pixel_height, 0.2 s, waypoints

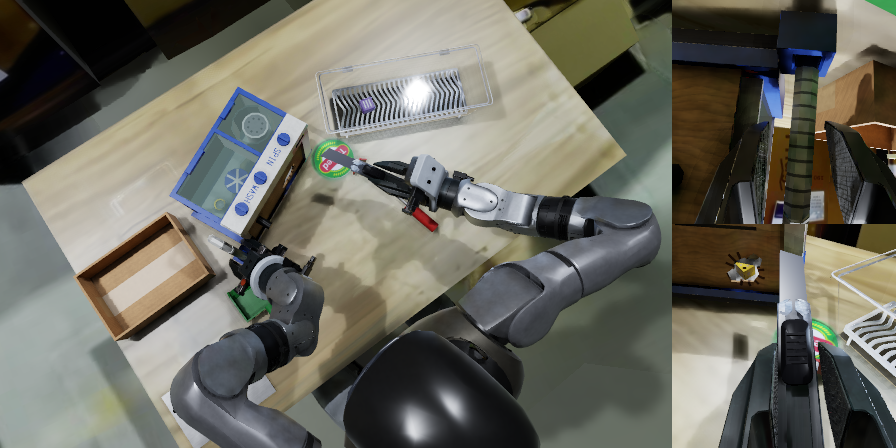R 66 750 202, -89 28 36, 37 -3 93, 21. L -154 770 75, -60 68 42, -50 9 -86, 30. Camera 835, 0 99 16, 100 0 0

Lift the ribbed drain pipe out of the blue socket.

R377174085500500500479 L240254065500500500470
